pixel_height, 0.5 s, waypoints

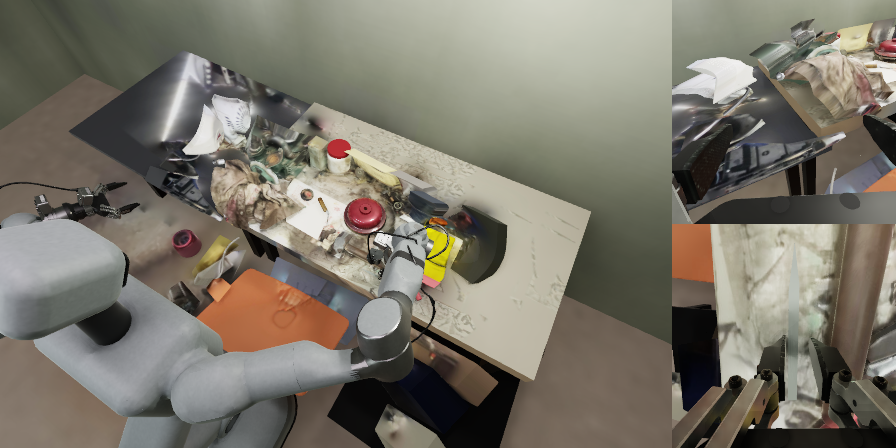R 157 1087 429, -10 99 6, 44 -1 90, 22. L -677 909 653, 75 27 61, 62 4 -78, 100. Camera 1099, 0 86 51, 100 0 0

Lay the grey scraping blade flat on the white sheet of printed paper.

R381276011500500500478
